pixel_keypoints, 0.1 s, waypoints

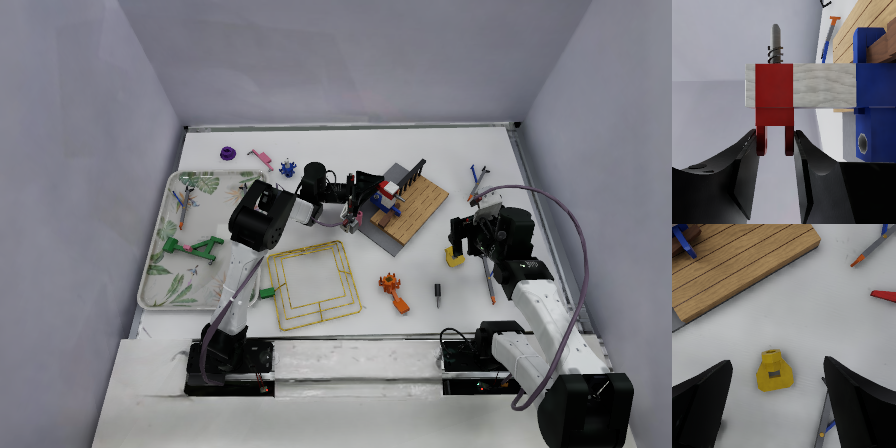R 325 20 940, -21 -44 87, 95 -29 8, 76. L 118 -109 1042, 100 5 -3, 0 50 86, 27. Camera 959, 0 -50 -87

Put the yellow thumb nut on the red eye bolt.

R658567529613546528643528533 L499438501541445489543438511
